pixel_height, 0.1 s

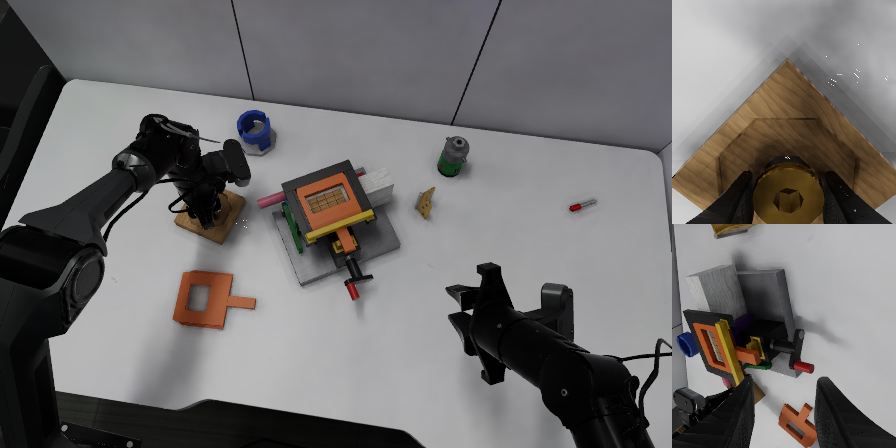R 160 654 159, -31 79 53, 10 59 -80, 31. L -229 834 381, 0 100 0, 36 0 -93, 36. Camera 870, 0 92 38, 100 0 0

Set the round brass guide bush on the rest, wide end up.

R459304216500500500501 L209207032500501501464
